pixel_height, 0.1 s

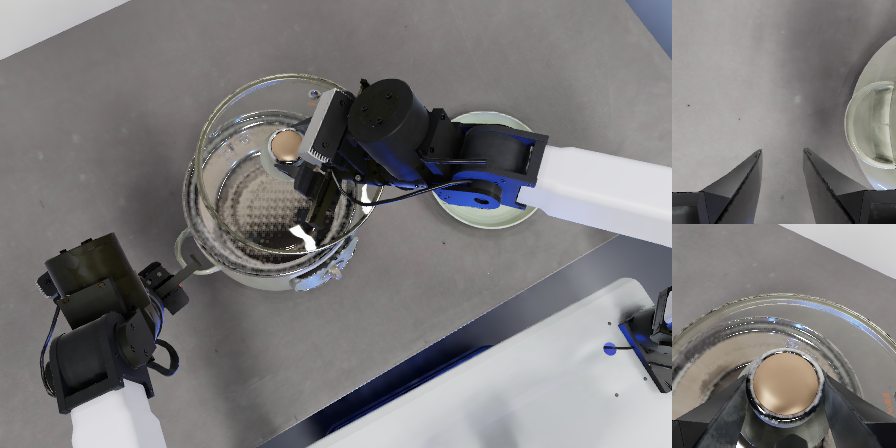R -54 566 222, -77 57 29, 36 1 93, 46. L -234 642 57, -24 94 26, 76 2 65, 25. Camera 809, 0 97 23, 100 0 0

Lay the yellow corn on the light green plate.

R279156238500497499455 L149297169502502499501
